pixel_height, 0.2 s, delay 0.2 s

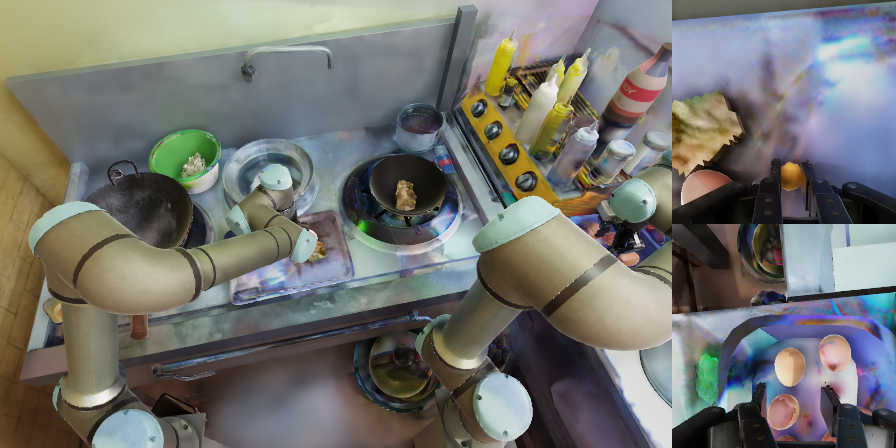R 668 882 534, 0 100 0, -9 0 100, 47. L -169 1055 650, -1 100 -1, -99 -1 -13, 18. Camera 1085, -2 83 56, 100 2 0

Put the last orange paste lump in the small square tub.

R605243203500500500499 L289242038500500500499
